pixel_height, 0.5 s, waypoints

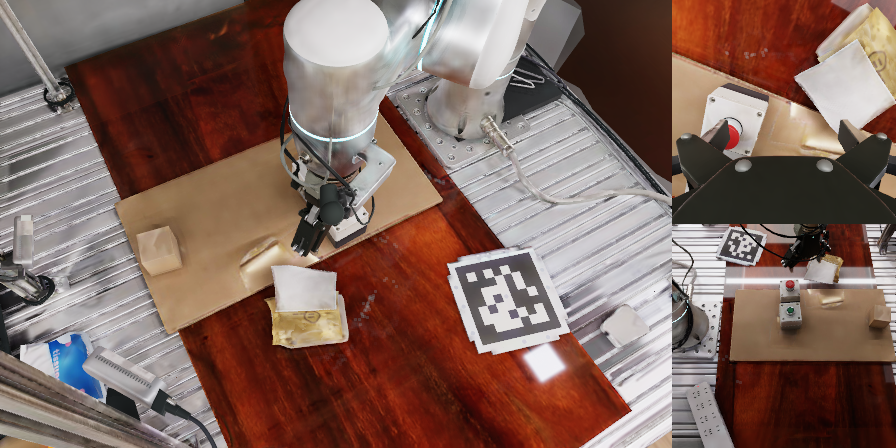R 12 762 383, 1 100 -1, -62 0 -79, 96. Camera 893, 2 89 46, 100 -3 0

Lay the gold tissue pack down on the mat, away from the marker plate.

R317286098500438500500
